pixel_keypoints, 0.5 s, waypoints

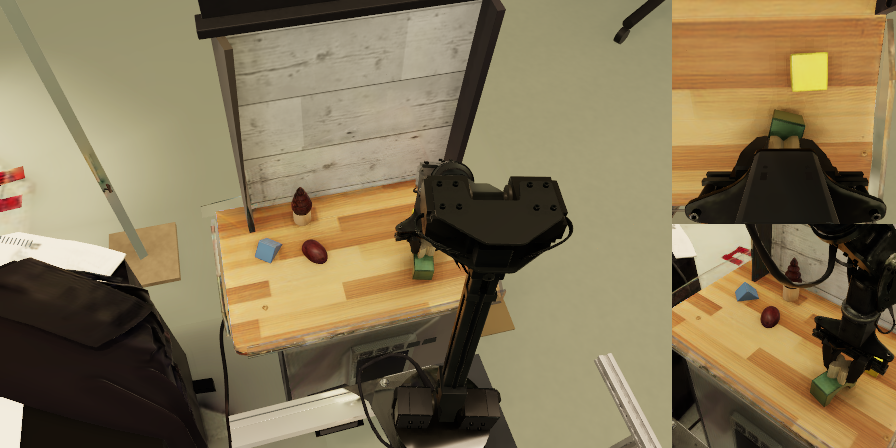R 133 28 824, 0 55 83, 98 -17 11, 24. Camera 744, 0 -56 -83

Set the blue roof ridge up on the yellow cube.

R601454498570531497608520499
